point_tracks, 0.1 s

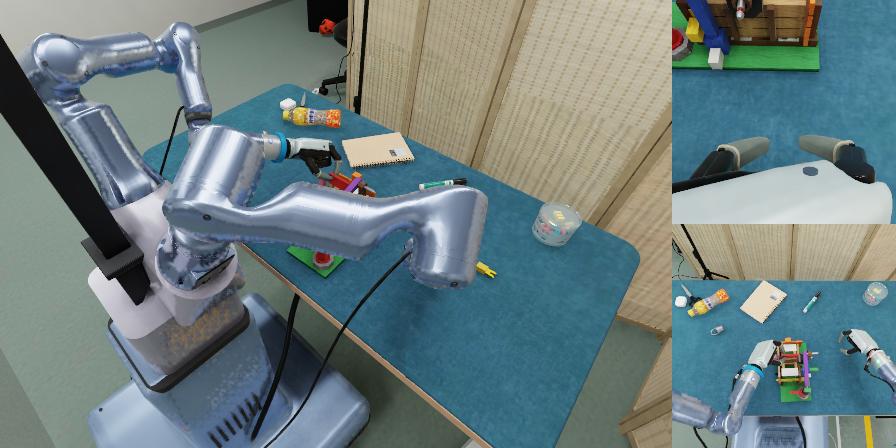R 208 7 915, -49 25 83, 62 -58 54, 25, tips -6 73 133, -4 121 140, -12 86 85, -30 85 81, -49 91 78. L -6 -113 955, 56 82 11, 65 -52 56, 6, tips -8 79 131, -6 112 138, 5 86 86, 23 87 81, 41 93 79. Camera 780, 0 -68 -73
0: (461.9, 213.0, 0.814)
1: (418.7, 232.3, 0.903)
2: (427.9, 221.4, 0.926)
3: (-0.006, 0.073, 0.133)
4: (-0.004, 0.121, 0.140)
5: (-0.012, 0.086, 0.085)
6: (-0.030, 0.085, 0.081)
7: (-0.049, 0.091, 0.078)
10: (306.0, 138.0, 0.942)
11: (336.9, 176.4, 0.963)
12: (330.1, 181.1, 0.948)
13: (-0.008, 0.079, 0.131)
14: (-0.006, 0.112, 0.138)
15: (0.005, 0.086, 0.086)
16: (0.023, 0.087, 0.081)
17: (0.041, 0.093, 0.079)

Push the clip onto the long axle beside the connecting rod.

0: (470.5, 214.3, 0.813)
1: (428.9, 238.1, 0.901)
2: (439.4, 225.7, 0.928)
10: (306.2, 137.9, 0.942)
11: (336.2, 176.9, 0.961)
12: (330.9, 180.5, 0.950)
14: (-0.006, 0.111, 0.137)
